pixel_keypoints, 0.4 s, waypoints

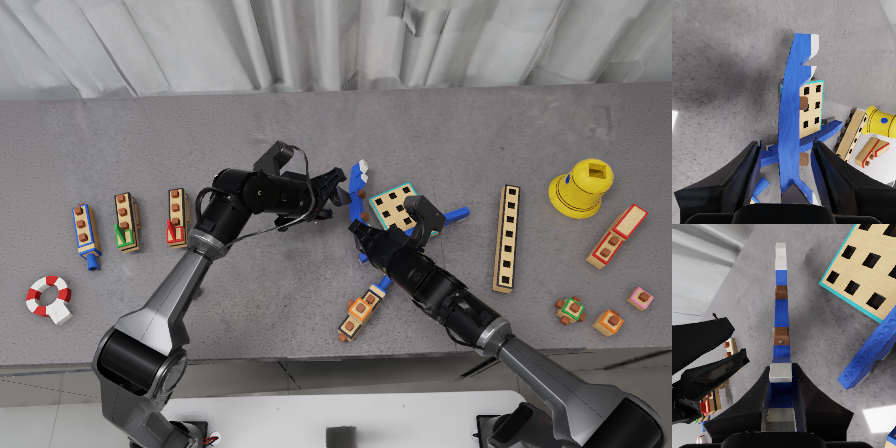R 47 18 840, -42 -35 84, 66 52 54, 14. L 2 -33 849, 59 5 81, 69 -55 -46, 41. Camera 888, -2 -42 -91

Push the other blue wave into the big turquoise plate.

R576530498534484497538496489 L459465518514440505501476504
